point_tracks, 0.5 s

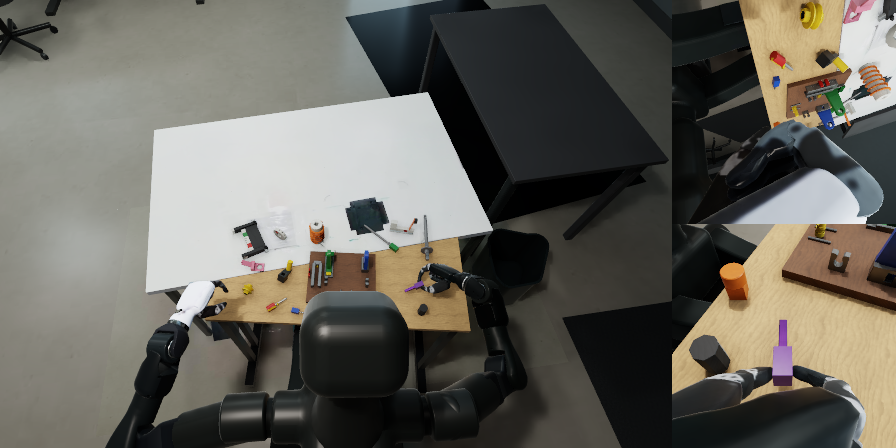R 281 202 1318, -69 58 44, -35 -79 50, 15, tips -22 108 163, -23 144 179, -27 98 112, -47 103 114, -64 103 107. L -318 212 1136, 72 21 66, 5 -97 26, 26, tips 47 110 158, 49 160 162, 42 111 103, 62 113 95, 77 117 89. Camera 1272, 0 -52 -85
0: (449.6, 265.2, 1.266)
1: (422.8, 289.0, 1.309)
2: (418.0, 280.0, 1.327)
3: (-0.022, 0.108, 0.163)
4: (-0.023, 0.144, 0.179)
5: (-0.027, 0.098, 0.112)
6: (-0.047, 0.103, 0.114)
7: (-0.064, 0.103, 0.107)
10: (184.6, 293.7, 1.057)
11: (226.3, 289.6, 1.142)
12: (224.4, 305.9, 1.130)
13: (0.047, 0.110, 0.158)
14: (0.049, 0.160, 0.162)
15: (0.042, 0.111, 0.103)
16: (0.062, 0.113, 0.095)
17: (0.077, 0.117, 0.089)

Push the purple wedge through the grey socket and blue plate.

0: (440.6, 261.8, 1.279)
1: (410.8, 280.0, 1.330)
2: (408.9, 274.6, 1.340)
10: (201.9, 282.6, 1.091)
11: (239.5, 286.7, 1.174)
12: (238.4, 293.4, 1.168)
13: (0.047, 0.118, 0.156)
14: (0.048, 0.146, 0.158)
